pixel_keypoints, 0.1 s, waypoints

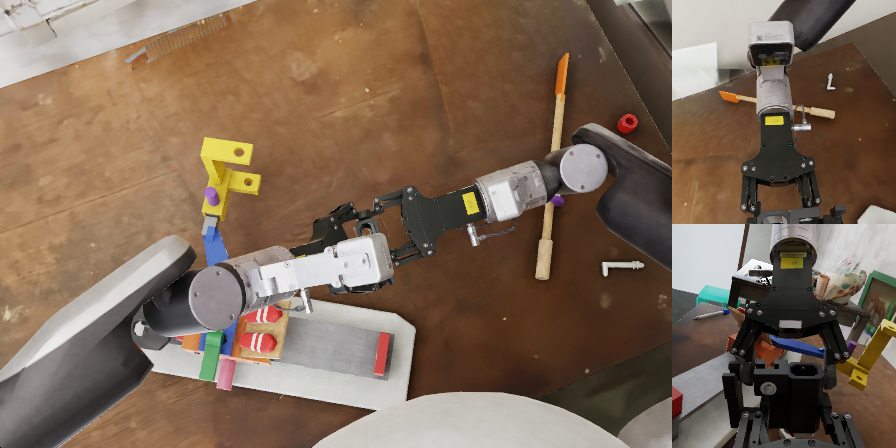R 50 14 870, -95 31 -2, -31 -95 -1, 46. L 35 25 839, 67 -19 71, 26 97 1, 65. Camera 979, 0 -28 -96

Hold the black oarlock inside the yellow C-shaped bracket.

R635471501546527500541504500 L453567495535582495517484496
